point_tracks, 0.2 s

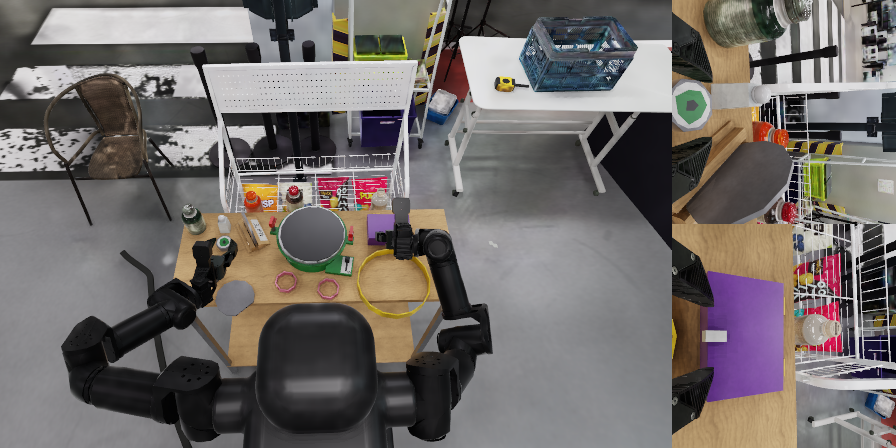R 188 33 1374, 0 -8 100, 100 0 0, 58. L -381 54 1390, 3 -56 83, 100 5 0, 52. Camera 1361, 1 -55 -84
0: (397.6, 238.2, 1.255)
1: (380.6, 234.0, 1.374)
2: (403.8, 233.9, 1.374)
10: (213.8, 262.6, 1.291)
11: (234.2, 240.5, 1.390)
12: (212.8, 239.4, 1.390)

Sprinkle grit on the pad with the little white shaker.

0: (397.6, 238.2, 1.255)
1: (380.8, 234.0, 1.374)
2: (403.7, 233.9, 1.375)
10: (213.3, 262.3, 1.298)
11: (232.9, 239.1, 1.395)
12: (211.7, 238.4, 1.394)
